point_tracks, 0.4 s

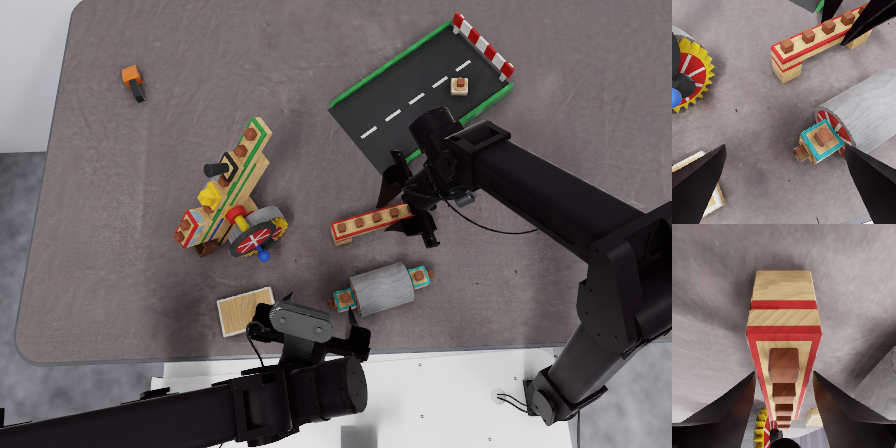R 87 -13 757, -50 40 77, 29 91 -28, 44. L -26 129 668, 16 -46 87, 97 22 -7, 91. Camera 765, 0 -30 -95
0: (431.1, 184.8, 0.664)
1: (379.7, 200.4, 0.766)
2: (391.5, 233.3, 0.748)
10: (301.0, 364.8, 0.564)
11: (353.9, 315.7, 0.665)
12: (284.8, 298.8, 0.672)

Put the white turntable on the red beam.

0: (432.1, 184.1, 0.660)
1: (380.0, 199.2, 0.762)
2: (391.8, 232.7, 0.744)
10: (301.0, 364.7, 0.563)
11: (354.3, 315.7, 0.664)
12: (284.6, 298.7, 0.672)
